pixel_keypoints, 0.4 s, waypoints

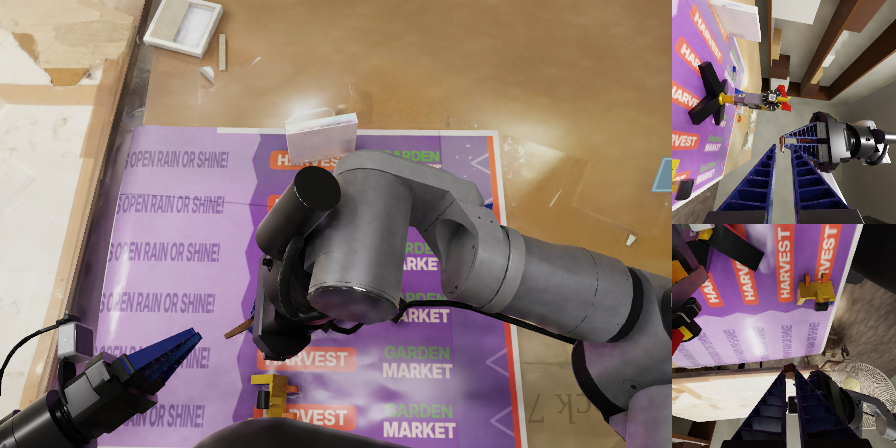R -94 117 649, -35 39 85, -1 91 -42, 12. L -174 134 656, 77 -61 19, -13 -44 -89, 19. Camera 862, 0 -34 -94

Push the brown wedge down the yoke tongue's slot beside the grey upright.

R437592503415619501412644510 L278759501357654505367666499
